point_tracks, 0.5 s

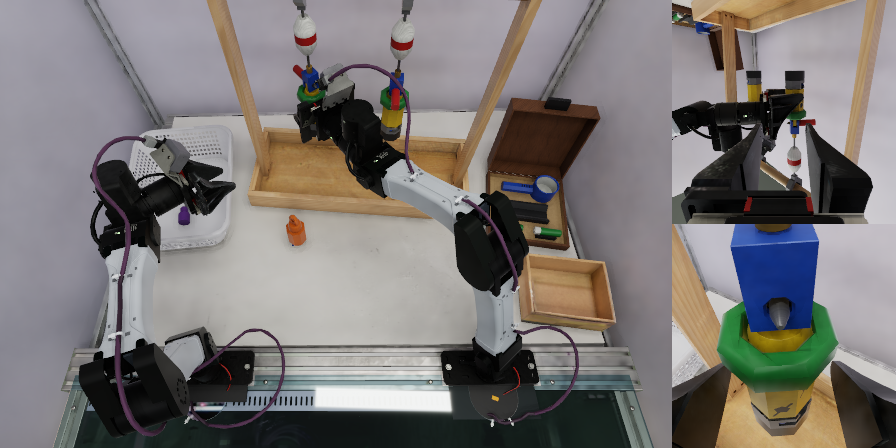R -51 -253 908, -54 -72 44, 84 -47 26, 77. L -224 -91 821, 76 -52 38, -64 -66 39, 45. Camera 948, -2 -50 -87
0: (342.3, 142.8, 0.856)
1: (293.1, 116.6, 0.895)
2: (331.2, 99.2, 0.921)
10: (166.5, 208.5, 0.775)
11: (213.7, 167.7, 0.833)
12: (231.3, 187.9, 0.808)

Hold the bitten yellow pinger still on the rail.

0: (302.1, 148.8, 0.845)
1: (288.2, 104.3, 0.907)
2: (332.7, 107.8, 0.902)
10: (166.3, 208.5, 0.775)
11: (213.5, 167.6, 0.833)
12: (231.2, 187.8, 0.808)
